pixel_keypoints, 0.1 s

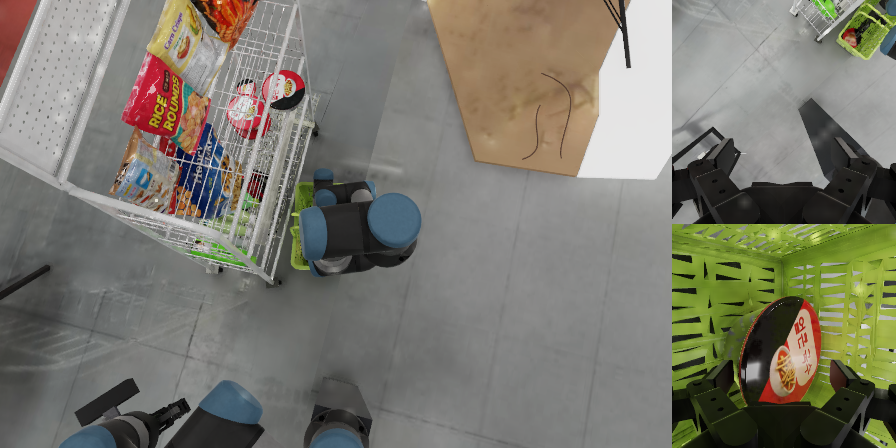R -59 66 2126, -4 87 49, -4 48 -87, 85. L -318 359 947, 0 21 98, 84 -53 11, 85. Camera 1297, 0 -21 -98

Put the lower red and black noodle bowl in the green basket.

R486481497486510500484532495 L299816500
